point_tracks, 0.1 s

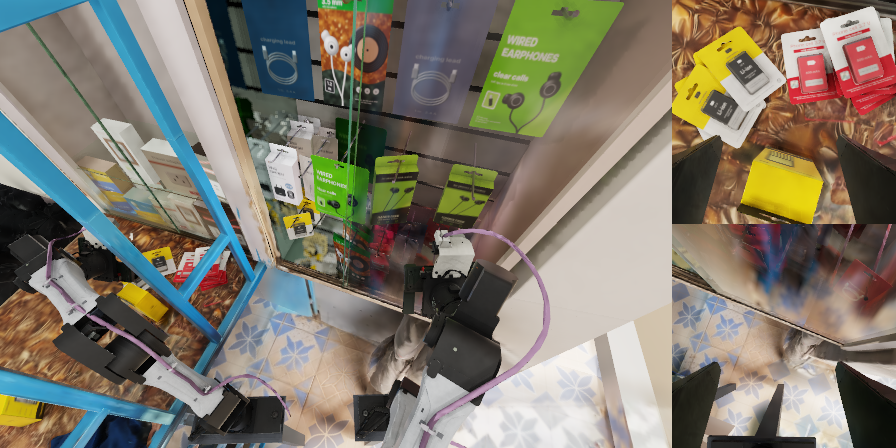R 192 134 607, -1 -30 95, 100 -3 0, 87. L -565 108 793, 11 -21 97, 99 12 -9, 87. Camera 866, -3 -62 -78
0: (450.3, 324.7, 0.493)
1: (402.5, 289.1, 0.607)
2: (453.6, 287.7, 0.607)
10: (87.8, 281.5, 0.677)
11: (147.3, 266.2, 0.789)
12: (111.1, 261.1, 0.798)

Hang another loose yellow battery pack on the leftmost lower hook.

0: (450.3, 324.6, 0.493)
1: (402.5, 289.0, 0.607)
2: (453.7, 287.5, 0.607)
10: (95.0, 271.5, 0.723)
11: (152.6, 259.4, 0.828)
12: (120.9, 249.4, 0.844)
